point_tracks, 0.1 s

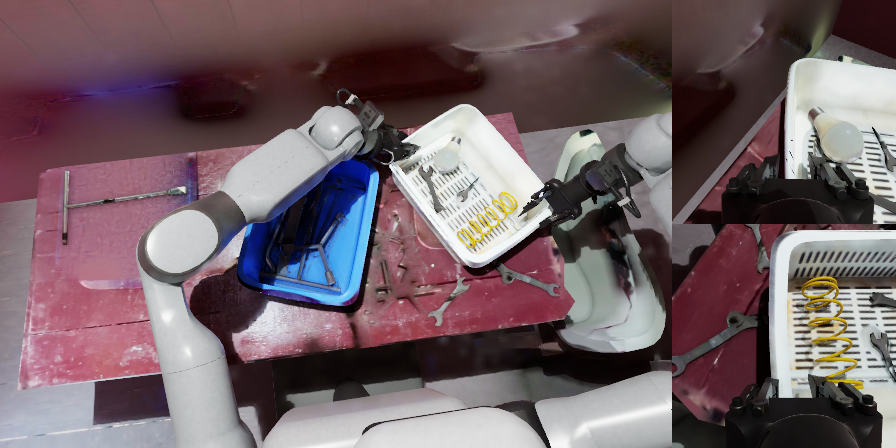R 427 -8 954, -35 43 84, -55 -81 18, 35. L 182 -191 1003, 65 -12 75, 57 72 -38, 36. Camera 972, 0 -28 -96
0: (569.9, 194.8, 0.853)
1: (534.6, 230.6, 0.949)
2: (519.0, 210.8, 0.959)
10: (384.5, 141.7, 0.913)
11: (421.0, 150.9, 0.992)
12: (405.7, 135.5, 1.014)

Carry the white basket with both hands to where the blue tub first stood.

0: (569.8, 195.4, 0.855)
1: (529.5, 224.8, 0.954)
2: (523.8, 217.5, 0.957)
10: (384.7, 141.9, 0.914)
11: (416.2, 146.2, 1.000)
12: (410.6, 140.5, 1.008)
